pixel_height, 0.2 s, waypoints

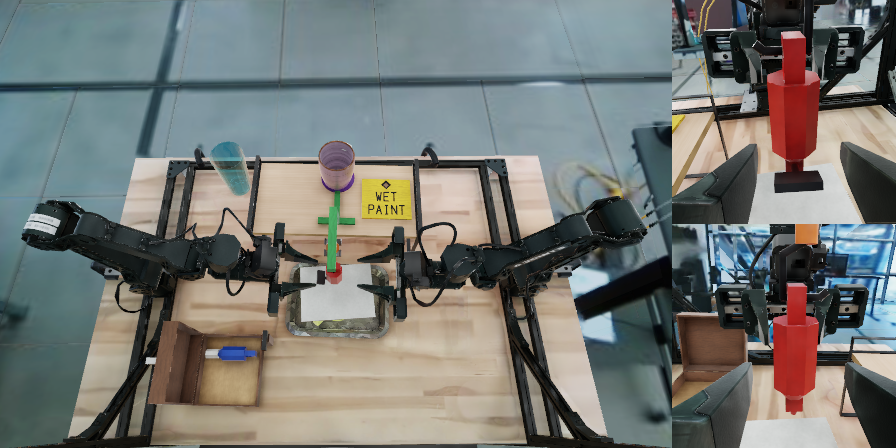R 47 790 257, -100 0 3, 3 -4 100, 49. L -59 804 262, 99 15 -2, -3 4 -100, 45. Camera 1038, -1 91 42, 100 1 0

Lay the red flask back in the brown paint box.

R365274246500500499501 L312273235499500497501
